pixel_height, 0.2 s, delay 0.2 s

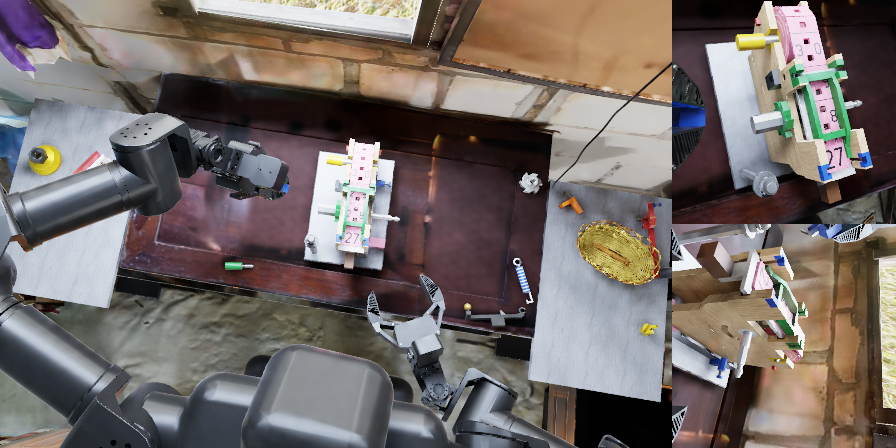R 113 1213 129, -31 23 92, 95 1 32, 94. L -108 1133 296, 47 88 -3, -33 14 -93, 14. Camera 1376, 0 98 19, 100 0 0

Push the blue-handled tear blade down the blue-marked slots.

R394278163500500500499 L318210282479491448486
